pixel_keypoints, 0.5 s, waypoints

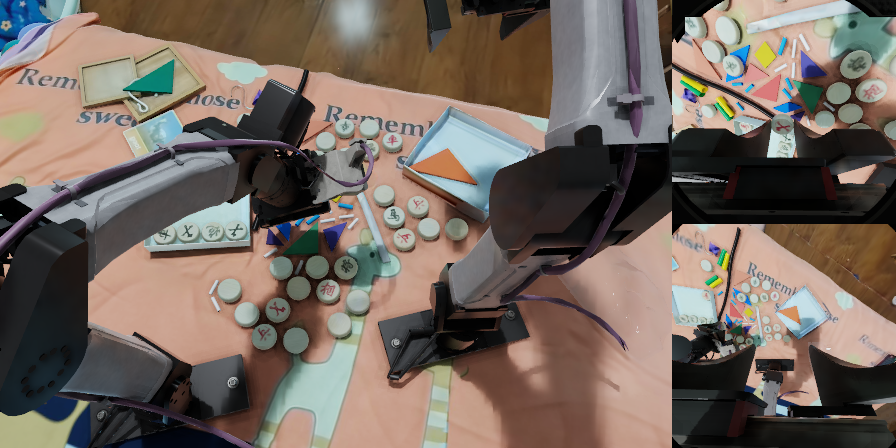R 154 -226 555, -10 0 100, 98 -20 9, 87. L -79 -28 727, 28 15 95, 21 95 -21, 36. Camera 716, 0 -44 -90

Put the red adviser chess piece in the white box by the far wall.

R679140500 L342405542385432547384414532
